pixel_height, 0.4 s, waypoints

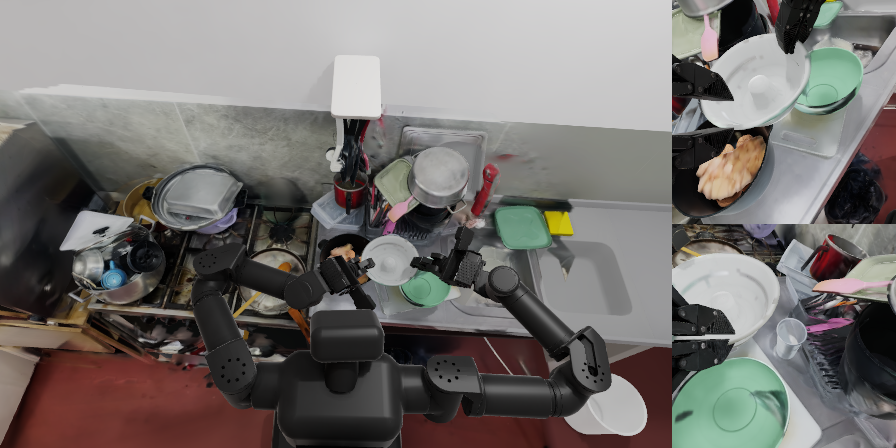R 271 1121 565, -39 79 47, 81 54 -23, 6. L 103 1097 540, 40 78 48, -75 58 -32, 33. Camera 1321, 1 84 54, 100 -1 0

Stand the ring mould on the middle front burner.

R416264201500500500494 L365267224493503496501
